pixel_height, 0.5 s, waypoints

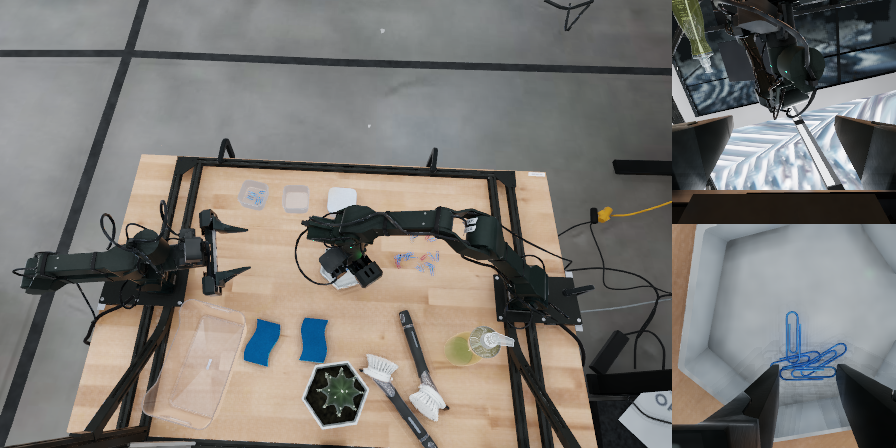R 58 1022 331, 1 100 0, -57 1 82, 30. L -188 850 299, 99 -3 12, -12 -17 98, 80. Camera 1052, 2 92 39, 100 -2 0

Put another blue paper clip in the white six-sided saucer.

R357257049500500500515 L244249202500500500500
